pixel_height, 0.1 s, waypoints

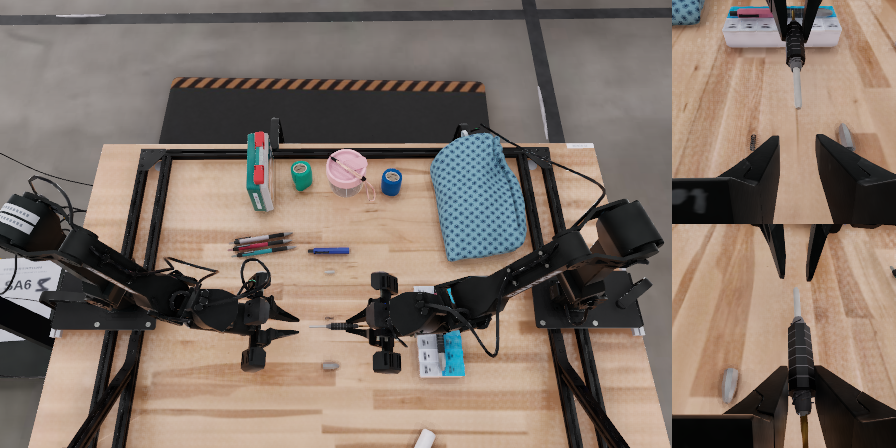R 20 936 227, -82 56 5, 0 -8 100, 13. L -95 945 230, 88 48 -1, -1 -1 -100, 18. Camera 1044, -1 90 43, 100 1 0

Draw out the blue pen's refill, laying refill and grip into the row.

R345326108500501499487 L300326104499500500501
